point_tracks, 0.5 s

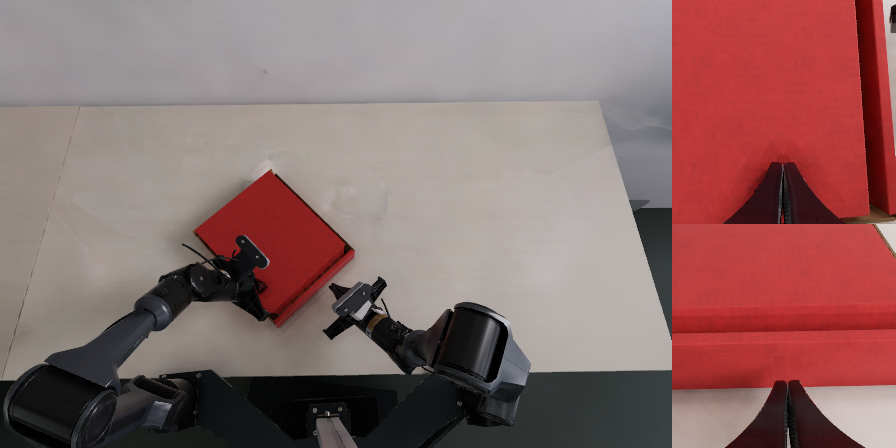R -1 144 927, -60 -40 69, 72 -64 26, 0. L -160 134 895, 39 16 91, 65 65 -39, 0. Camera 956, 0 -37 -93
0: (371.7, 320.4, 0.844)
1: (332.1, 293.0, 0.924)
2: (338.8, 286.8, 0.930)
10: (224.7, 285.9, 0.786)
11: (263.0, 290.8, 0.891)
12: (257.5, 284.0, 0.899)

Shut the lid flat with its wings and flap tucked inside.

10: (226.1, 284.9, 0.794)
11: (263.8, 287.6, 0.901)
12: (258.2, 280.9, 0.908)
